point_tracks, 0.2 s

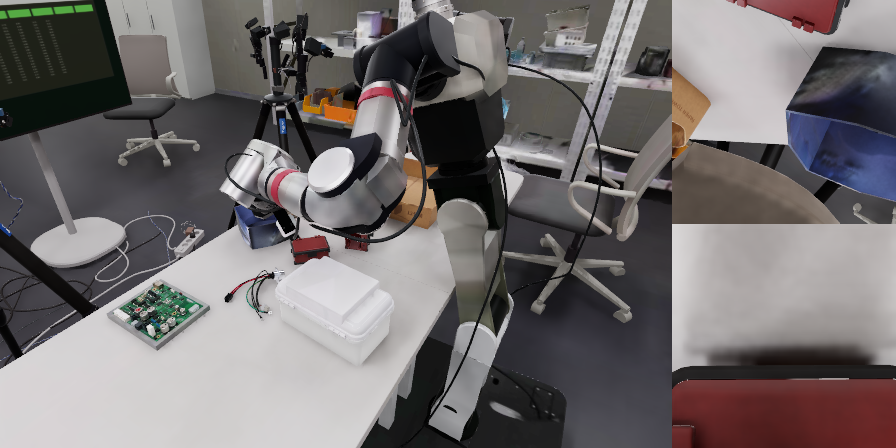R 68 21 1264, -17 98 -11, 96 14 -22, 73. L -141 -52 1026, 9 20 97, -87 50 -2, 45. Camera 745, 0 -85 -53
0: (364.8, 192.9, 1.278)
1: (343.6, 228.7, 1.275)
2: (373.3, 233.1, 1.254)
10: (266.7, 189.4, 0.909)
11: (267.7, 209.6, 1.025)
12: (290.6, 196.6, 1.027)

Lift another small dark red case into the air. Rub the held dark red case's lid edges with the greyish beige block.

0: (365.5, 193.2, 1.285)
1: (344.7, 228.8, 1.283)
2: (373.8, 233.2, 1.262)
10: (266.7, 189.5, 0.909)
11: (275.7, 205.2, 1.026)
12: (282.7, 201.2, 1.026)
